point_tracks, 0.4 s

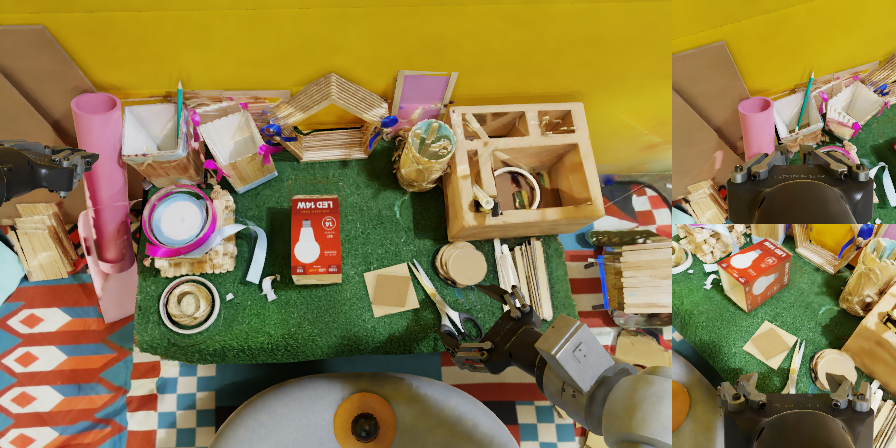R 171 120 678, -38 -18 90, 69 -71 15, 81. L -300 -82 583, 8 -26 96, 97 26 -1, 16. Camera 776, 0 -25 -97
0: (520.7, 344.9, 0.570)
1: (434.3, 336.7, 0.671)
2: (481.6, 283.7, 0.686)
10: (16.0, 170.5, 0.468)
11: (101.3, 159.4, 0.583)
12: (73.0, 151.8, 0.584)

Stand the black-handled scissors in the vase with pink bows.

0: (524.6, 384.9, 0.598)
1: (441.7, 357.7, 0.702)
2: (498.9, 319.5, 0.715)
10: (15.9, 170.4, 0.468)
11: (101.5, 159.4, 0.583)
12: (72.6, 151.7, 0.584)
